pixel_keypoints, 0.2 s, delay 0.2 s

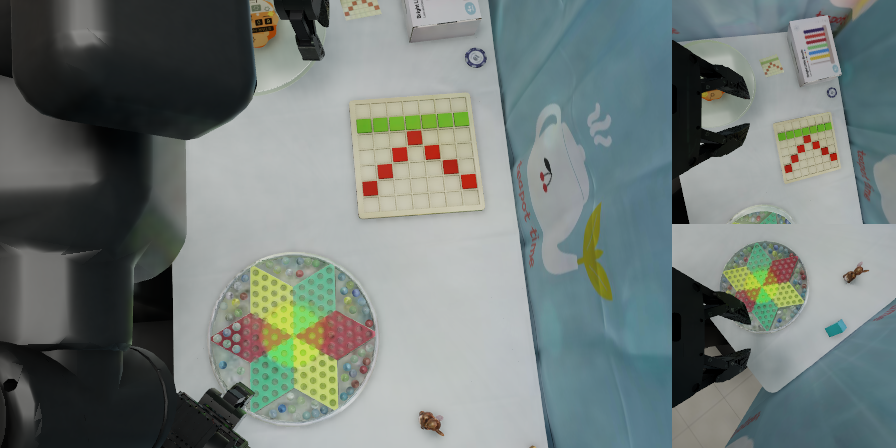R -158 285 941, 0 22 98, -59 79 -18, 50. L -24 -298 1042, 20 24 95, -12 97 -22, 49. Camera 1092, 0 -22 -98

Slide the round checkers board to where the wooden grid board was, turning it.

done
